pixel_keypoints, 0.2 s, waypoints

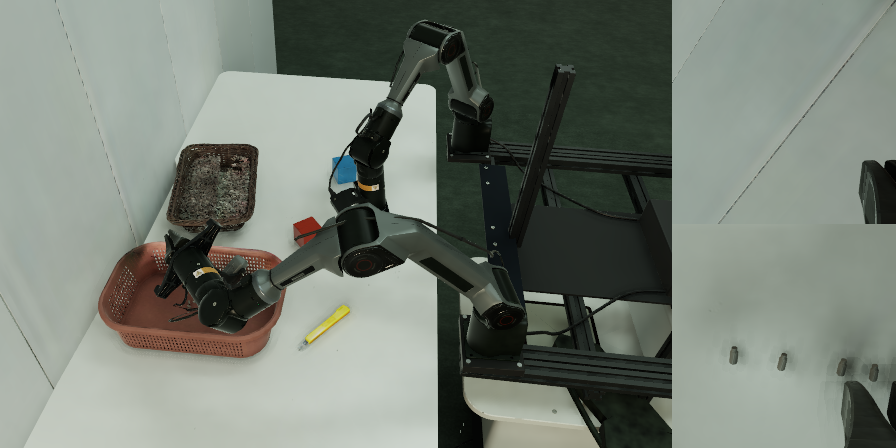R 88 6 1367, 10 70 71, -40 -62 67, 16. L -298 26 1087, -55 -51 66, -63 77 8, 4. Camera 968, 1 -73 -69

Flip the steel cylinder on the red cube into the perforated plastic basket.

R530451507536511510531500506 L364578498334527494343519500
